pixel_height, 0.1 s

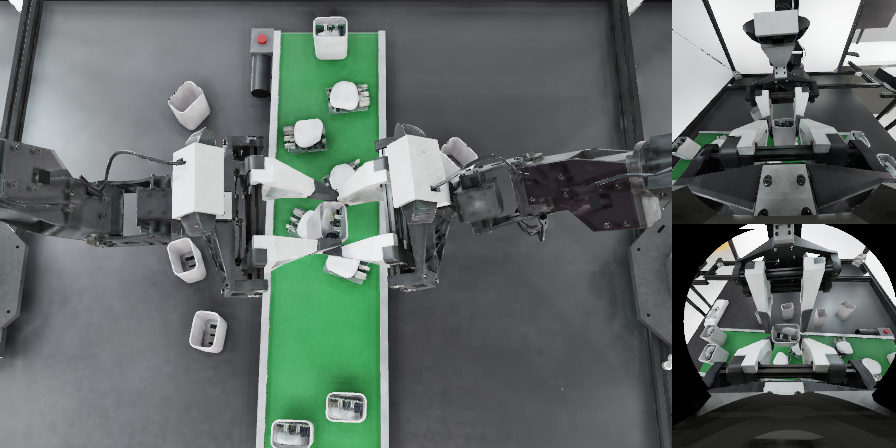R -16 674 189, -89 46 -6, -7 0 100, 42. L -19 635 189, 95 29 6, 5 4 -100, 43. Camera 817, -2 96 28, 100 2 0

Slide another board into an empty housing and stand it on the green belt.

R332228143500500500458 L328218182500500500507
